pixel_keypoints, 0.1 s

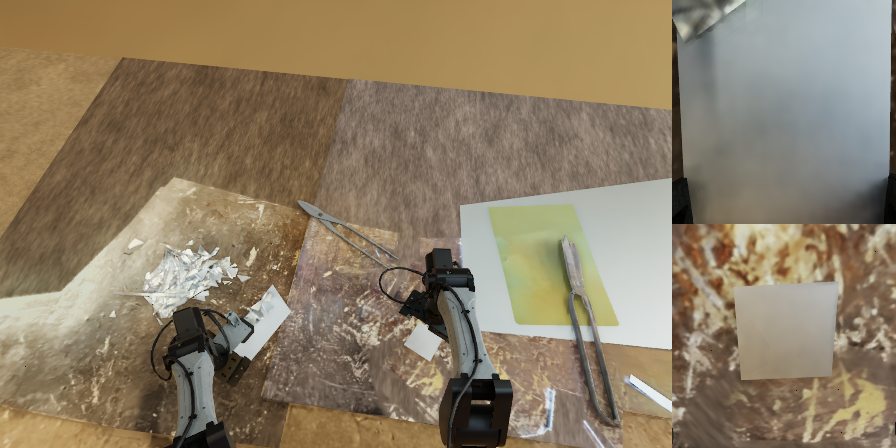R 224 248 1036, 1 56 83, 82 48 -32, 97. L -252 320 1034, 15 29 95, 83 48 -28, 83. Camera 1099, 0 -55 -84

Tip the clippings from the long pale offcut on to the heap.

R602624500570633501615675499 L361666515396670526363654509
